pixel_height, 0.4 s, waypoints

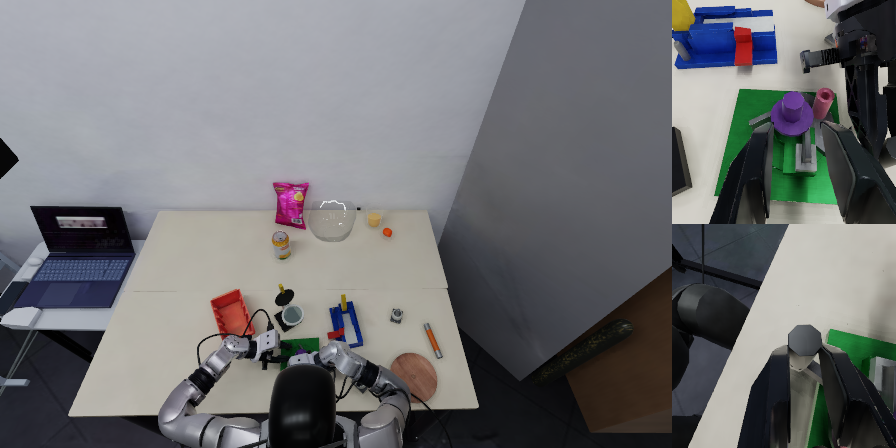R -108 1027 286, -72 64 -28, -35 2 94, 18. L -124 994 356, 86 50 10, 13 -2 -99, 29. Camera 1089, 1 76 65, 100 -2 0

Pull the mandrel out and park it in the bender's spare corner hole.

R294381062500500500482 L301353073502500499501
